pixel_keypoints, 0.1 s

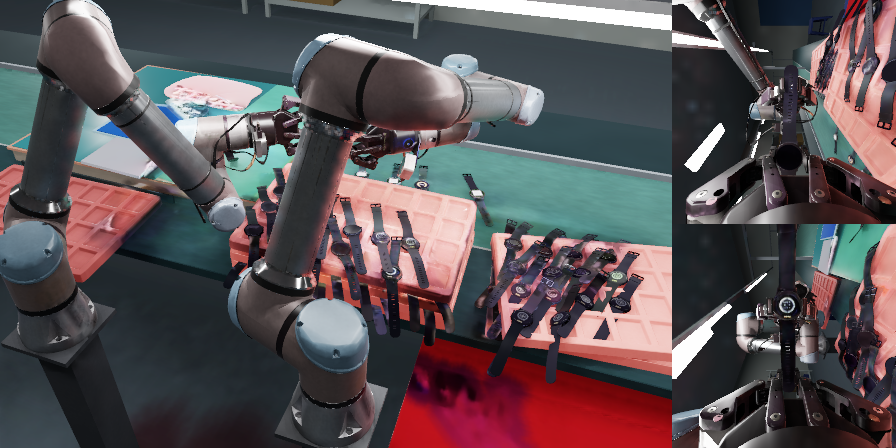R 5 -161 1221, -94 21 -28, -1 80 61, 21. L -26 -227 1302, 97 -14 18, 0 79 61, 42. Camera 940, 0 -79 -61

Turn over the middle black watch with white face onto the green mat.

R561369502509364498509402508 L429358500482357492481343510
